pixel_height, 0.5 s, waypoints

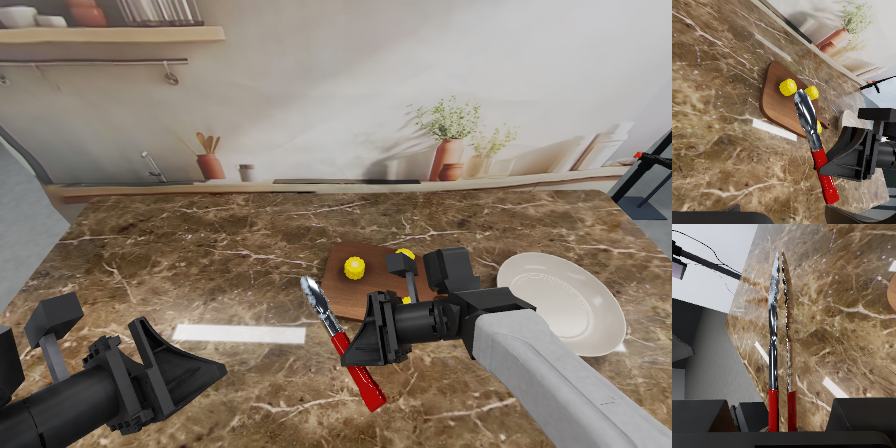R 25 490 169, -88 46 9, 45 79 41, 19. L -166 409 118, 53 50 69, 71 -70 -4, 74. Camera 625, 0 73 69, 100 0 0

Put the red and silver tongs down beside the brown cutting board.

R373377103530477466481 L166377200496496551501
